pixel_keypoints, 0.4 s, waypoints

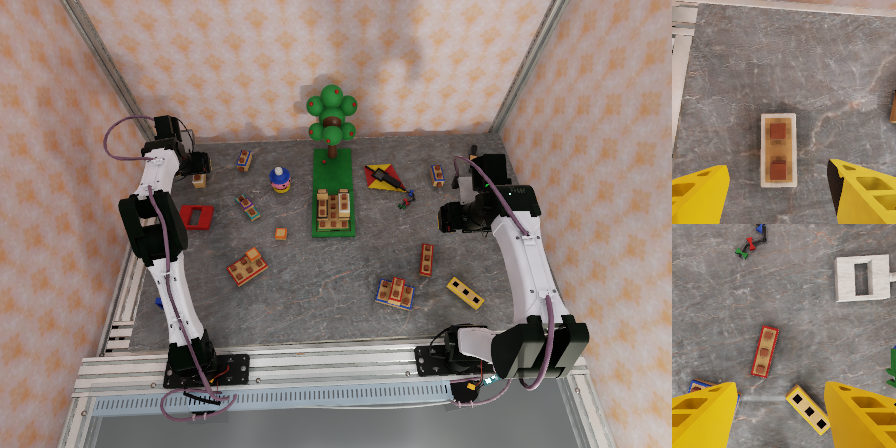R 291 -5 871, -2 13 99, 100 -4 3, 56. L -437 -173 1127, -9 0 100, 99 -13 9, 61. Camera 956, 0 -52 -85

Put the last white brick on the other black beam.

R643483499608497499637495499 L345409508374417507344422507
